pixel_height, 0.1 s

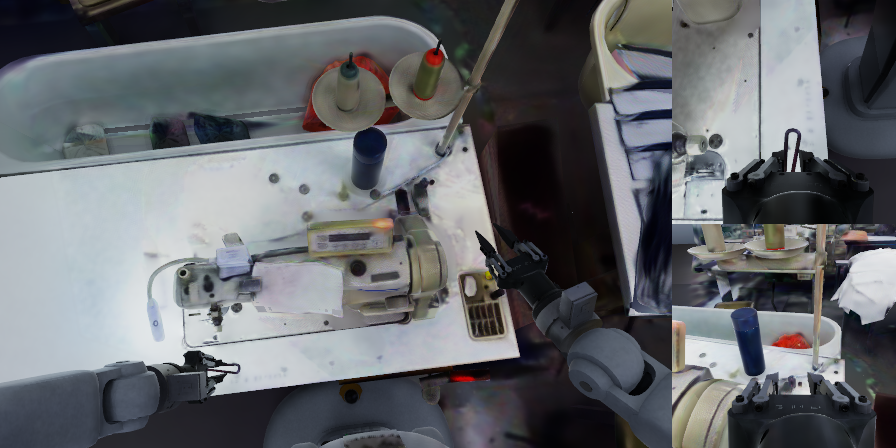R 270 938 248, -37 48 80, 92 6 39, 34. L -221 1110 12, 30 94 14, 9 12 -99, 18. Camera 1170, 0 96 27, 100 0 0

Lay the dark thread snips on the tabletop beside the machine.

R495243215491504497499 L208371058500493501482
